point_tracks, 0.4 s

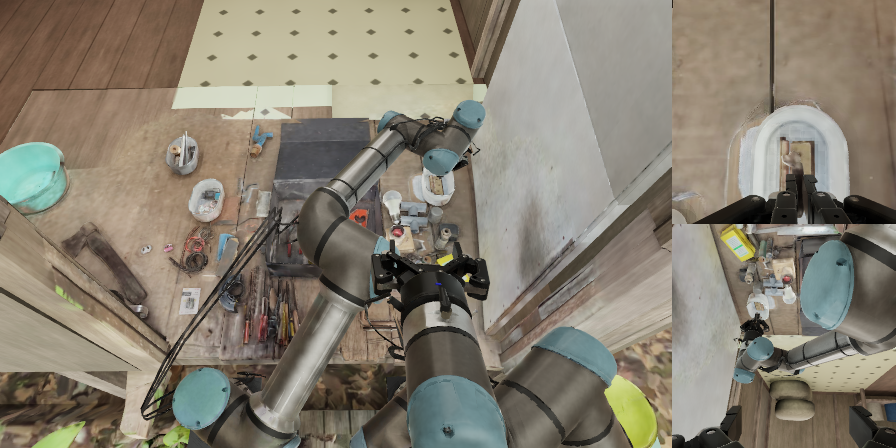R 128 33 594, 10 -46 88, -100 -4 9, 87. L 331 -163 1282, 1 35 94, 100 0 -1, 9. Camera 1086, -1 -54 -84
0: (432.4, 297.1, 0.488)
1: (460.7, 248.1, 0.589)
2: (386.6, 245.0, 0.599)
10: (450.2, 153.0, 1.169)
11: (445.1, 172.6, 1.281)
12: (435.9, 172.6, 1.282)

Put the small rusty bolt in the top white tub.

0: (432.4, 297.1, 0.488)
1: (460.7, 248.1, 0.589)
2: (386.6, 244.9, 0.599)
10: (448.0, 160.0, 1.208)
11: (441.9, 178.5, 1.320)
12: (435.7, 178.5, 1.321)
